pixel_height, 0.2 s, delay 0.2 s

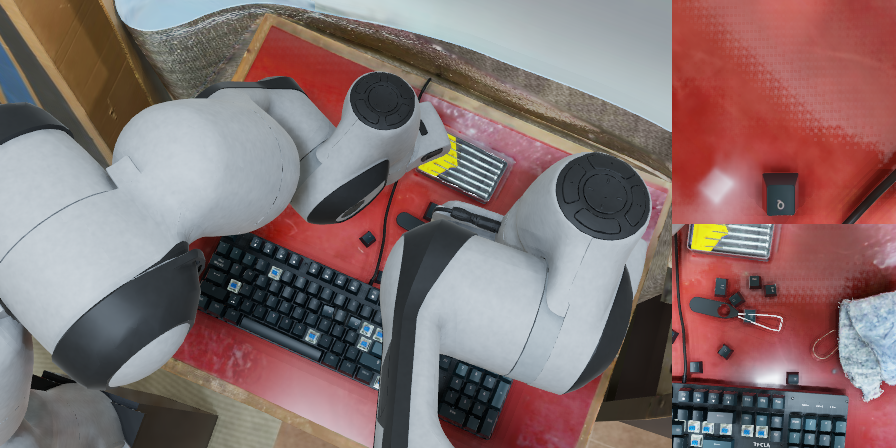R 185 863 165, -2 100 0, 94 2 -34, 78. L 50 1105 338, 1 100 0, 92 -1 39, 24. Camera 1166, 0 97 24, 100 0 0

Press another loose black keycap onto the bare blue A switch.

L370178025500500500502
